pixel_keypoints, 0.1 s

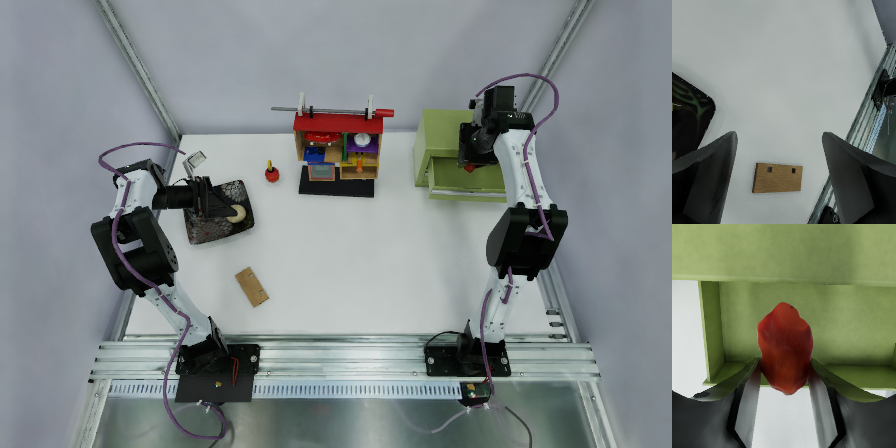R 353 -165 970, 3 -2 100, 100 3 -3, 40. L -279 -39 946, 86 -7 50, 51 9 -86, 72. Camera 951, -1 -51 -86

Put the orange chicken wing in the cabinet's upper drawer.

R648400510621416509641417508 L336482513390484507382463507
